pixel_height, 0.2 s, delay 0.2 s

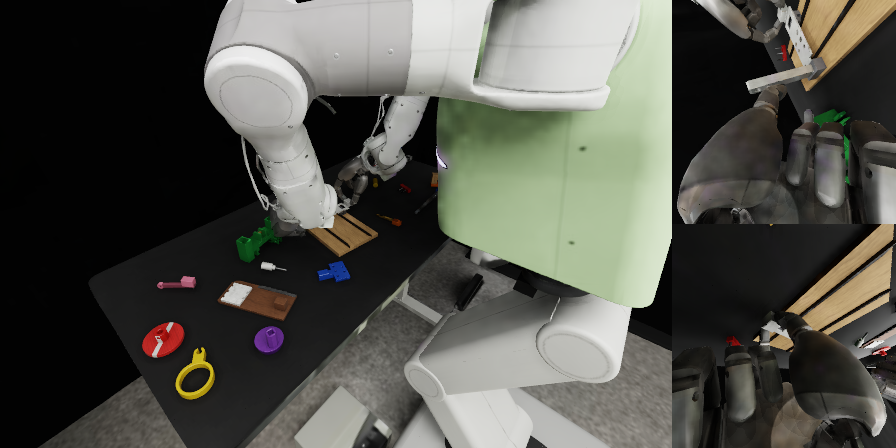R 40 522 876, -4 100 -1, 62 2 -78, 20, tips -43 -82 195, -42 -109 196, -24 -79 96, -4 -83 91, 16 -88 80. L -101 457 709, 31 56 77, -81 58 -9, 48, tips -48 67 199, -48 125 200, -25 76 99, -5 79 94, 14 82 85. Camera 564, 0 57 82, 100 0 0

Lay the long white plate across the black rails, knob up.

R348201042500501500480t500500500i500499500 L299212107500500500499i500500500
